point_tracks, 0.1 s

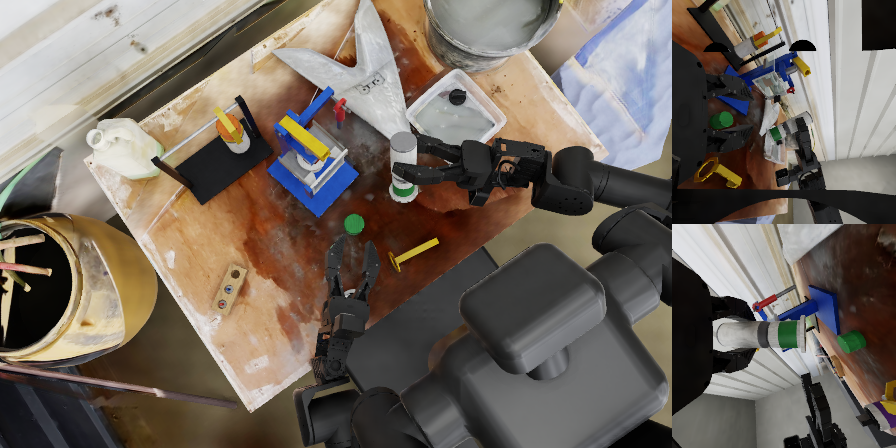R 120 -131 1017, -99 -11 -4, -7 84 -54, 50. L 39 39 1062, 15 -93 35, 95 24 22, 51. Camera 1210, 0 -12 -99
0: (458.9, 163.5, 1.022)
1: (398.1, 142.9, 1.036)
2: (397.9, 170.7, 0.998)
10: (346.9, 301.0, 1.021)
11: (371.6, 247.0, 1.070)
12: (338.9, 239.0, 1.054)

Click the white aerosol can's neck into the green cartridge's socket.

0: (468.4, 151.5, 1.015)
1: (406.9, 139.0, 1.026)
2: (406.5, 148.2, 1.009)
10: (339.9, 300.2, 1.025)
11: (361.7, 245.8, 1.077)
12: (331.2, 237.9, 1.051)
